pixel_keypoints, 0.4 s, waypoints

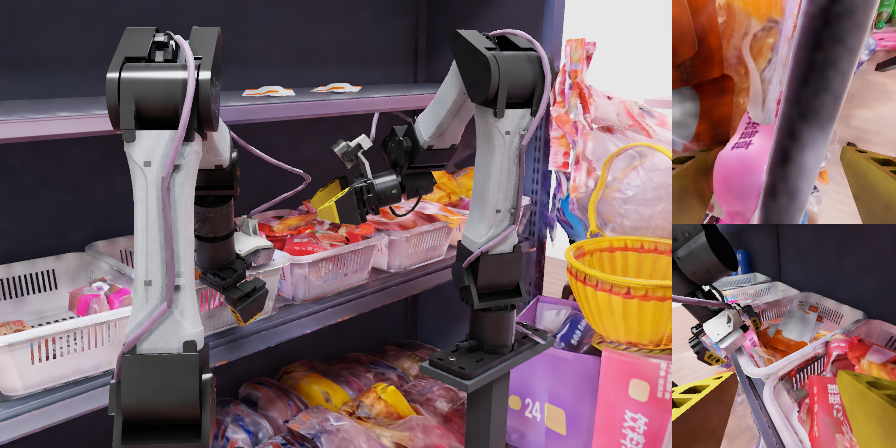R -25 -28 1099, -96 27 -10, -17 -23 96, 79. L -176 119 987, -4 83 56, 79 37 -48, 94. Camera 412, 0 -97 -25

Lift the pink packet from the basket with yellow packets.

R553447500490484498481465502 L381523497414645496358595499
